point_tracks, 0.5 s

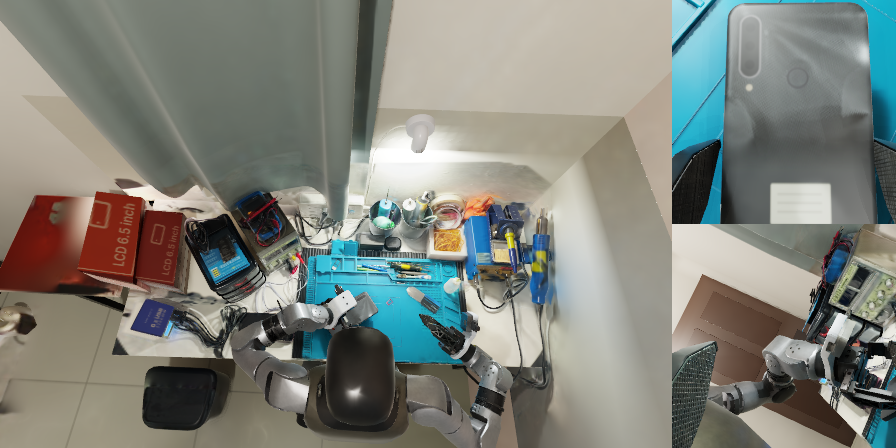R 226 243 879, -79 -61 2, 2 1 100, 81. L 42 263 1040, 60 13 79, 49 72 -49, 75. Camera 1096, 0 -43 -90
0: (465.4, 351.4, 0.877)
1: (432.1, 327.3, 0.828)
2: (422.3, 316.4, 0.930)
10: (325.0, 316.4, 0.945)
11: (358.7, 327.4, 1.017)
12: (342.2, 300.1, 1.064)

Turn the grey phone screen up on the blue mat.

0: (465.4, 351.4, 0.877)
1: (432.2, 327.4, 0.828)
2: (422.2, 316.4, 0.930)
10: (315.2, 314.4, 0.940)
11: (357.2, 314.6, 0.984)
12: (347.6, 302.2, 1.024)
